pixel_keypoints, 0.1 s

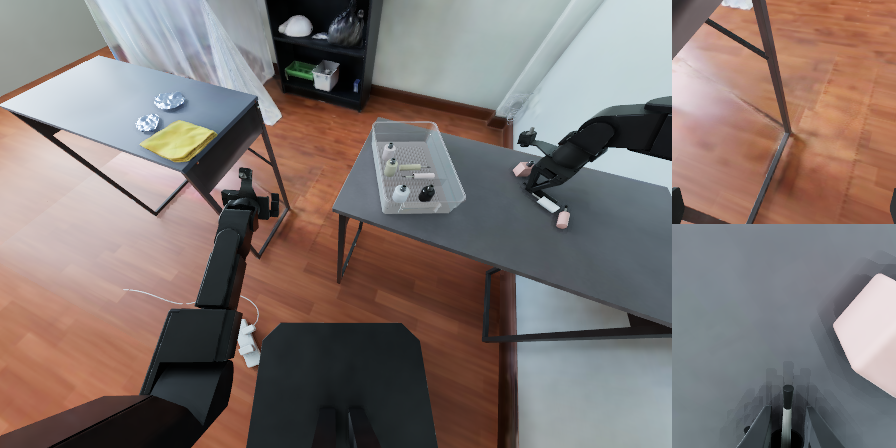R 508 -97 549, -1 51 86, 82 -49 30, 15. L -235 -85 638, -7 -48 87, 99 6 12, 99. Base. Camera 439, 1 -50 -87

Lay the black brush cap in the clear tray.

R739386502690448500698437504
